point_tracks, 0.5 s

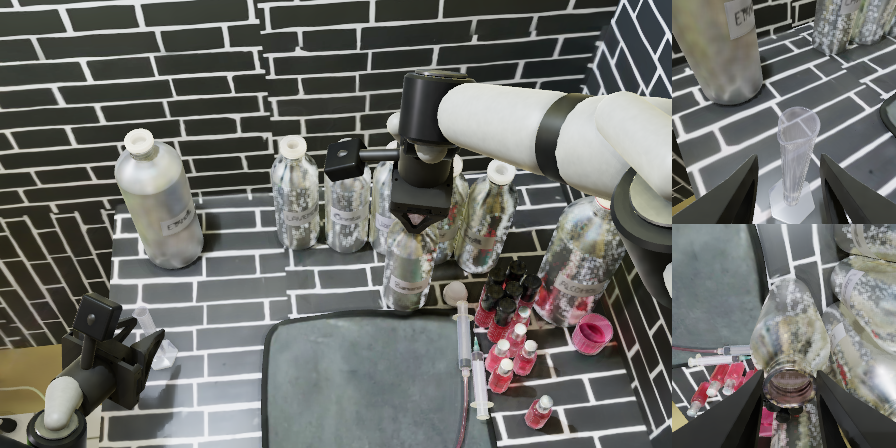R 97 -11 862, 0 57 82, 14 -81 56, 33. L -243 136 900, 40 -43 81, 90 36 -25, 39. Camera 904, 0 -56 -83
0: (426.4, 150.6, 0.764)
1: (414.1, 233.0, 0.847)
2: (417.4, 198.0, 0.877)
10: (79.2, 389.8, 0.803)
11: (163.9, 340.4, 0.893)
12: (125.2, 321.9, 0.907)

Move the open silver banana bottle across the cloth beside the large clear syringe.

0: (429.3, 136.1, 0.748)
1: (417.0, 216.5, 0.836)
2: (419.4, 190.9, 0.857)
10: (53.3, 415.6, 0.773)
11: (144.3, 362.3, 0.863)
12: (103.8, 342.3, 0.878)
